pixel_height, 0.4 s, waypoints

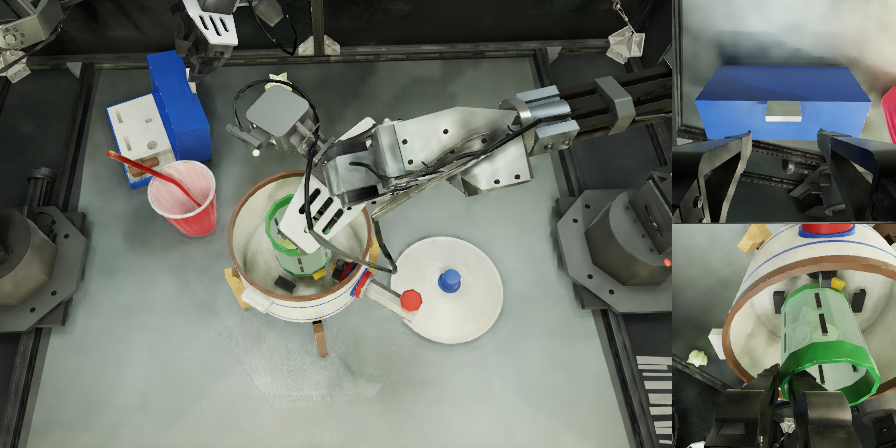R -30 546 298, -35 88 33, -58 7 -81, 4. L -235 634 596, -38 91 -17, 41 0 -91, 51. Camera 778, 0 90 44, 100 0 0

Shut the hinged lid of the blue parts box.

R314206229501500499496 L188063144500500500501
